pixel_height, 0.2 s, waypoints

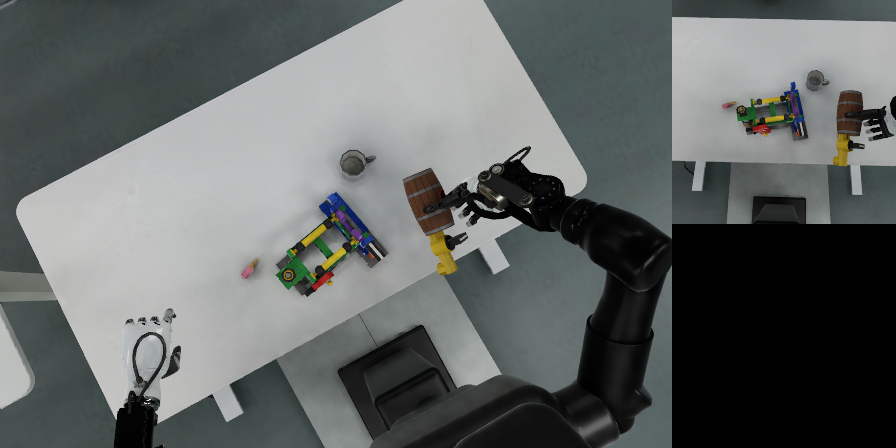R 204 1240 172, -83 55 9, 55 77 32, 70, tips -69 116 185, -61 196 192, -65 125 143, -84 131 131, -103 137 120. L -291 1139 -76, 32 93 21, -14 -18 97, 52, tips 38 104 195, 40 187 209, 45 124 155, 66 127 146, 87 134 139. Camera 1395, 0 99 11, 100 0 0

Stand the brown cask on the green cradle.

R435207157511476488455t500500500i500499500 L176333256500500500505t500500500i500499500
